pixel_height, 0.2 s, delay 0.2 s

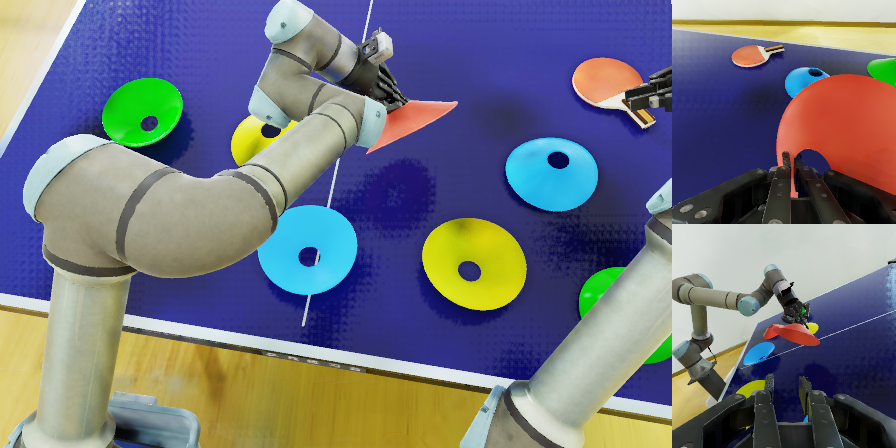R 485 756 632, -94 33 -3, 13 44 89, 31. L 110 877 727, 69 73 3, 4 1 -100, 6. Camera 1023, -2 88 47, 100 3 0

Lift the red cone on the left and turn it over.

R636099267500500500499 L396101161472489490494
